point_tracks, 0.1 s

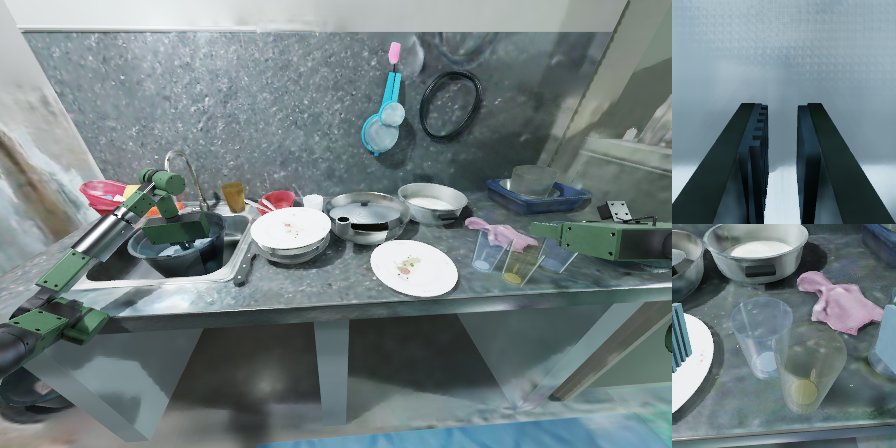R 437 10 441, 1 -11 99, 100 0 -1, 86. L -480 105 764, -2 79 62, 97 -13 19, 10. Base. Head 0 31. Camera 445, -1 -85 -52
0: (645.0, 240.4, 0.322)
1: (534.4, 229.2, 0.442)
2: (589.7, 229.1, 0.441)
10: (177.6, 227.4, 0.689)
11: (197.2, 254.6, 0.767)
12: (187.3, 256.0, 0.761)
base: (0.000, 0.000, 0.000)
head: (0.000, 0.548)

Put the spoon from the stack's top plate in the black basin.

0: (644.9, 240.4, 0.322)
1: (534.3, 229.3, 0.442)
2: (589.6, 229.1, 0.441)
10: (178.0, 228.4, 0.691)
11: (195.9, 255.7, 0.767)
12: (189.4, 256.6, 0.763)
head: (0.000, 0.546)
